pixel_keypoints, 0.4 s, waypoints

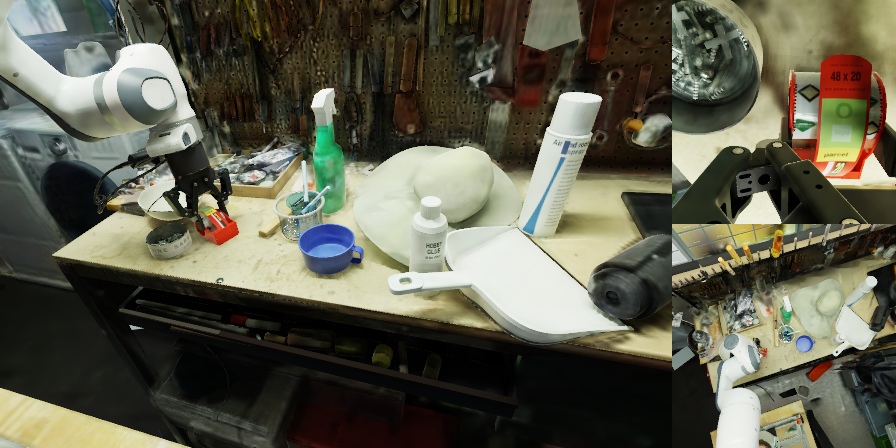R -265 -9 754, 22 87 44, 63 -47 61, 56. Camera 425, -8 -83 -55

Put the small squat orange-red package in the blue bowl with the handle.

R354407491369492508384481476
